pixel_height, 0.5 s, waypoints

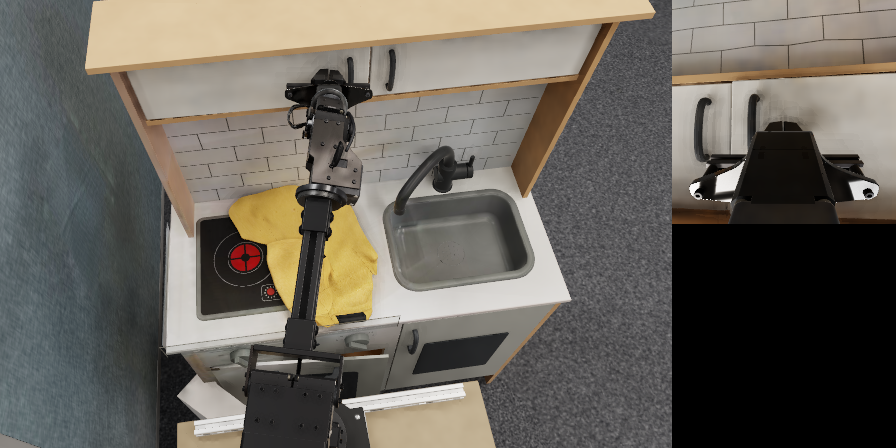R -11 505 501, -2 49 87, -100 -2 -1, 2. Camera 859, 0 86 51, 100 0 0

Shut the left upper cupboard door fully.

R330084355501498498525
